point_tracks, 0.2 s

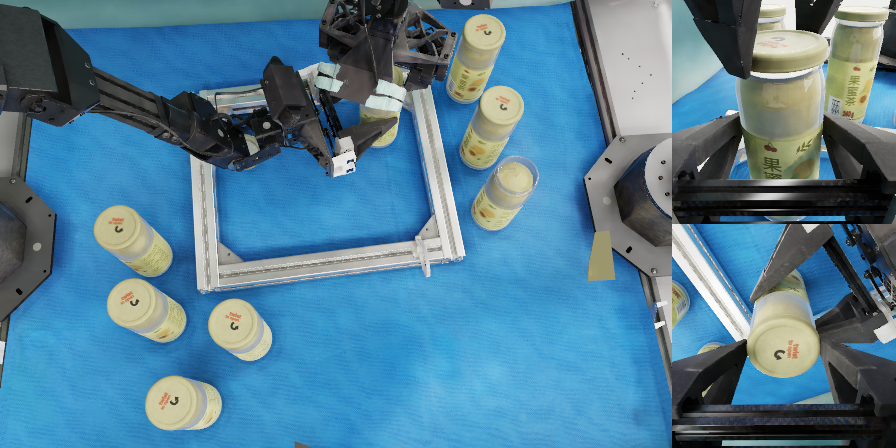R 58 -183 737, 1 32 95, -95 -30 11, 55. L 59 -164 797, 94 -31 10, 33 89 -31, 54. Camera 784, -1 -32 -95
0: (389.2, 15.6, 0.623)
1: (410.3, 86.6, 0.732)
2: (353.6, 70.5, 0.741)
10: (295.3, 130.2, 0.785)
11: (388.7, 126.9, 0.785)
12: (369.6, 81.8, 0.808)

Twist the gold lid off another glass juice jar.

0: (389.3, 7.1, 0.611)
1: (405.1, 78.6, 0.722)
2: (358.4, 66.2, 0.728)
10: (295.4, 129.4, 0.784)
11: (387.0, 121.5, 0.786)
12: (371.5, 85.0, 0.805)
